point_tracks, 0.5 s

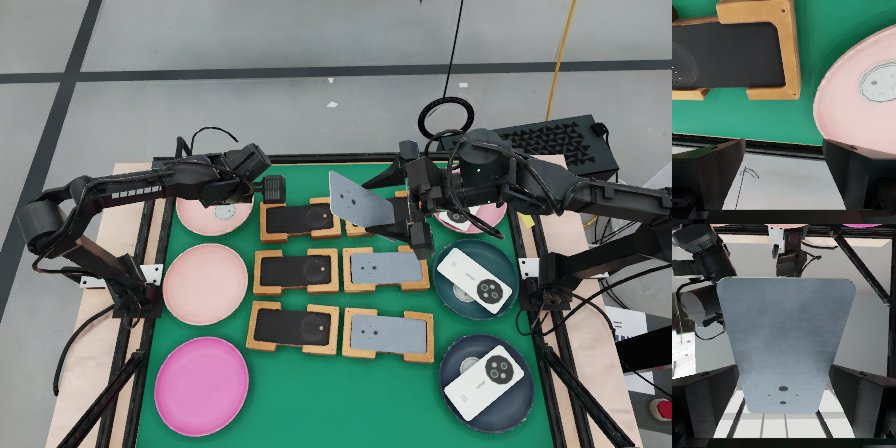R 56 -27 695, -95 17 26, 5 91 -41, 73. L -189 -72 1009, 18 -1 98, -98 2 18, 65. Camera 989, -2 -42 -91
0: (446.1, 193.3, 0.664)
1: (368.3, 182.2, 0.714)
2: (373.1, 233.8, 0.676)
10: (234.3, 190.2, 0.891)
11: (238.4, 194.0, 1.016)
12: (272.7, 192.8, 1.001)

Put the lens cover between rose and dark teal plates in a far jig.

0: (446.2, 193.4, 0.664)
1: (369.4, 193.1, 0.706)
2: (372.0, 222.1, 0.684)
10: (217.9, 199.6, 0.965)
11: (208.1, 211.0, 1.077)
12: (240.3, 198.4, 1.090)
